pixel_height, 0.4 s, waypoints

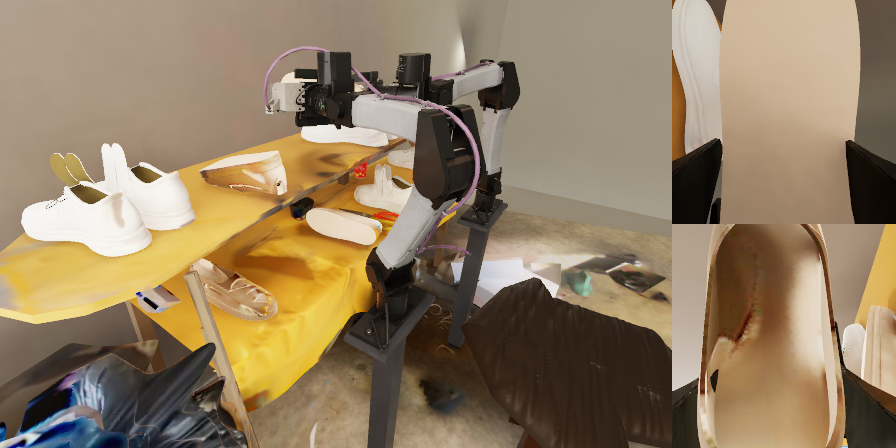R 6 158 961, -91 3 42, -1 100 -9, 69. L -36 156 966, -37 5 93, 3 -100 7, 74. Camera 615, 0 47 88, 100 0 0

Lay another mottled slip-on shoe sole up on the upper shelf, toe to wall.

R339097457500500500518 L321097456499500500459
